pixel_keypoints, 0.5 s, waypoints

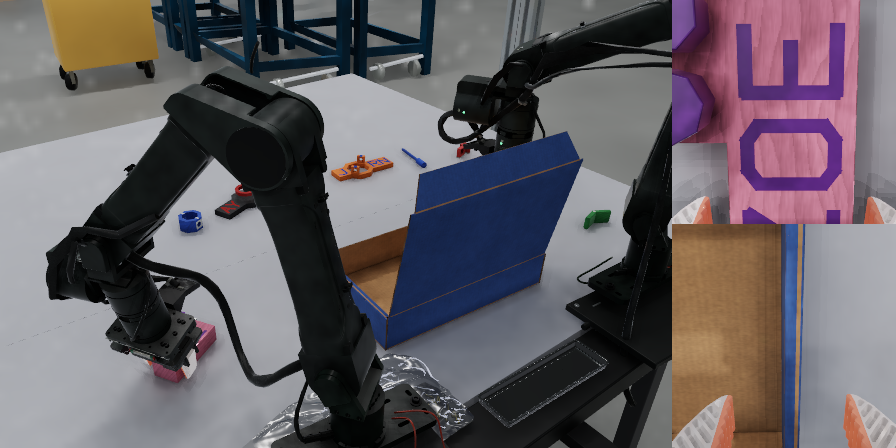R 291 -35 1062, 1 85 53, 85 -28 44, 45. L -234 195 859, 10 71 70, 92 20 -34, 61. Camera 625, 0 -86 -51

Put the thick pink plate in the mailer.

R676375500652478499681461501 L309630503357718505315697501
